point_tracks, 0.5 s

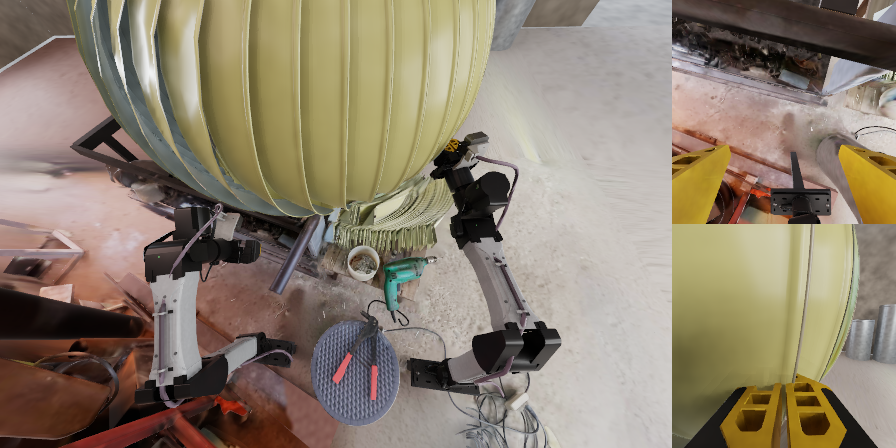R 278 -213 565, -25 -94 22, 97 -24 8, 0. L -292 69 657, 9 3 100, 99 9 -10, 94. Camera 887, -6 -49 -87
0: (461.0, 183.3, 0.538)
1: (439.7, 142.6, 0.564)
2: (446.9, 141.0, 0.566)
10: (212.9, 250.5, 0.537)
11: (257.1, 248.8, 0.651)
12: (221.2, 245.1, 0.662)

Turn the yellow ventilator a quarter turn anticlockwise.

0: (477.6, 177.2, 0.534)
1: (448.3, 138.8, 0.553)
2: (454.7, 136.0, 0.556)
10: (212.9, 250.5, 0.537)
11: (257.1, 248.7, 0.651)
12: (221.2, 245.1, 0.662)
